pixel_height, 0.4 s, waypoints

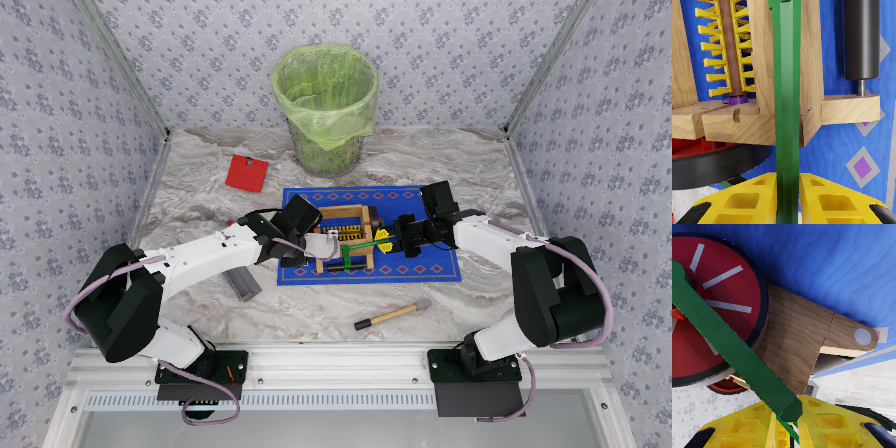R 108 767 393, -73 67 15, 19 40 -90, 10. L -78 765 377, 22 90 37, -1 38 -92, 10. Camera 853, -1 87 50, 100 1 0

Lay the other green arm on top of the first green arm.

R382242086500500500490 L308248087501502499490
